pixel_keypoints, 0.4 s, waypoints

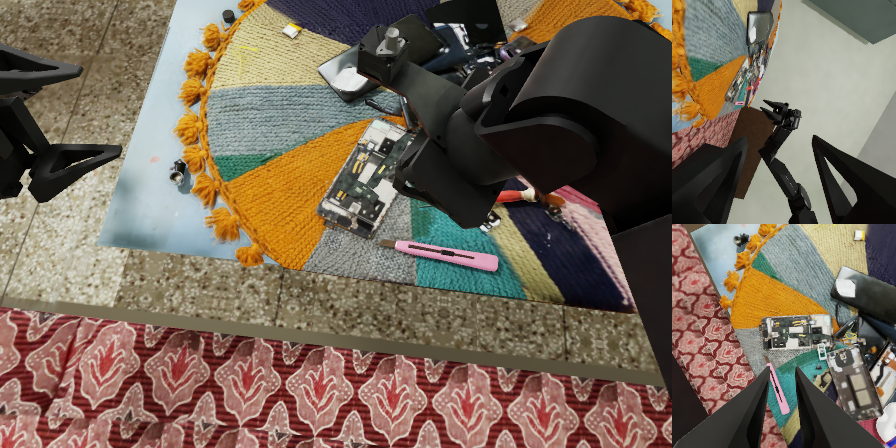R 69 -45 381, -34 11 93, 54 -79 30, 28. L -210 -92 363, 98 -16 7, -7 -71 -70, 73. Camera 452, -1 -35 -94

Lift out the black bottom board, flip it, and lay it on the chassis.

done
